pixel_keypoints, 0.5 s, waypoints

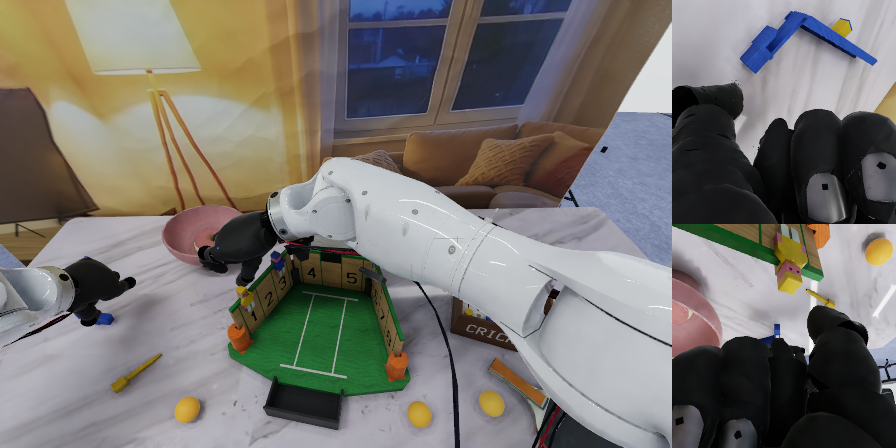R -176 86 523, -23 87 44, 80 42 -42, 28, tips -57 -111 190, -46 -149 201, -50 -116 104, -25 -109 113, -14 -106 107. L -465 155 606, -28 68 68, 7 -69 72, 33, tips -24 117 209, -10 148 210, -23 116 122, -2 109 119, 11 106 111. Camera 619, -2 -72 -69

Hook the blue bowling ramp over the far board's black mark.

R404482499388563502408586498t501500500i500501500 L259578579275611561257646554t500500500i500499500
